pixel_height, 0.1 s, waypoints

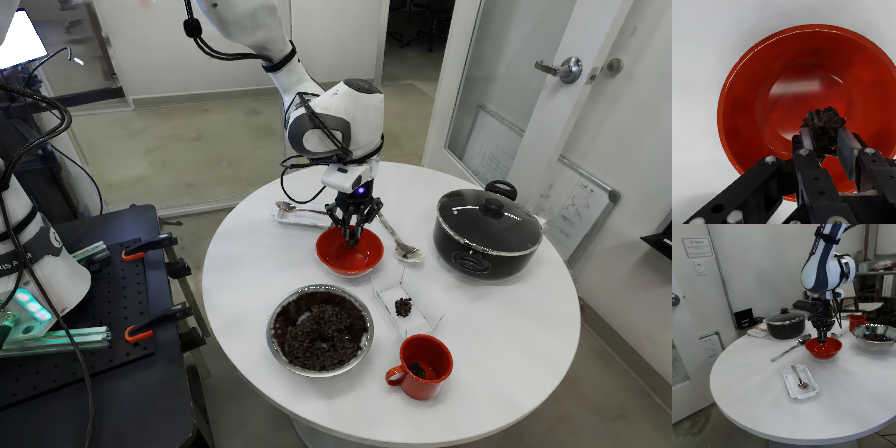R 52 560 638, 0 100 0, 97 0 24, 23. Camera 658, 2 64 77, 100 -3 0

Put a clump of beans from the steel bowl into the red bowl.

R352233099500501499477
